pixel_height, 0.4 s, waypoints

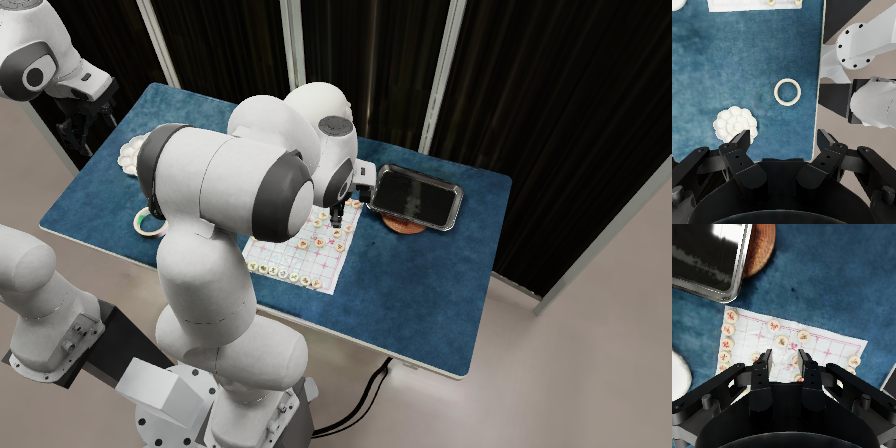R -1 1032 667, 1 100 0, -6 0 -100, 34. L -530 819 738, -1 100 -2, -33 -2 -94, 85. Camera 1134, 0 85 53, 100 0 0

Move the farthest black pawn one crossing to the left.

R338229028499496501501
